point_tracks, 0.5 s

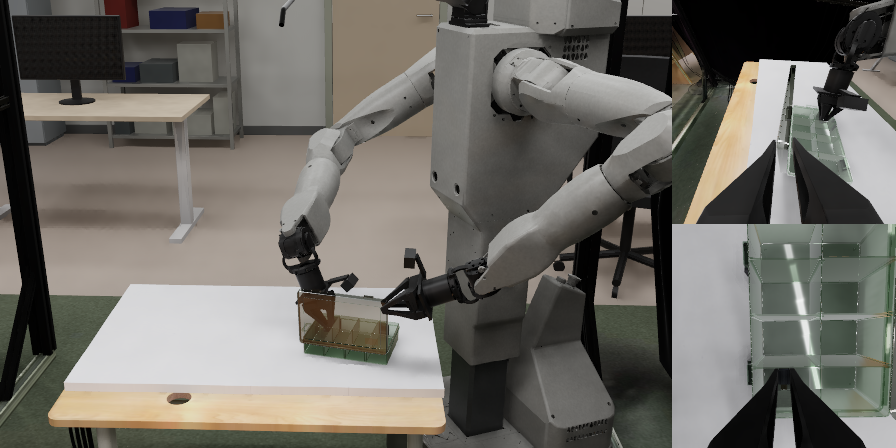R -17 235 1837, 36 91 22, -29 33 -90, 14. L 106 172 1645, -91 31 29, 14 -43 89, 20. Camera 881, 0 -94 -34
0: (309.9, 278.7, 1.811)
1: (330.7, 321.4, 1.852)
2: (326.4, 327.8, 1.822)
10: (441.0, 290.0, 1.610)
11: (387.5, 301.3, 1.663)
12: (385.9, 311.2, 1.627)

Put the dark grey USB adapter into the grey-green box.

0: (309.7, 279.1, 1.810)
1: (330.9, 321.4, 1.853)
2: (325.8, 329.0, 1.817)
10: (440.9, 290.0, 1.610)
11: (387.5, 301.4, 1.662)
12: (385.9, 311.3, 1.627)
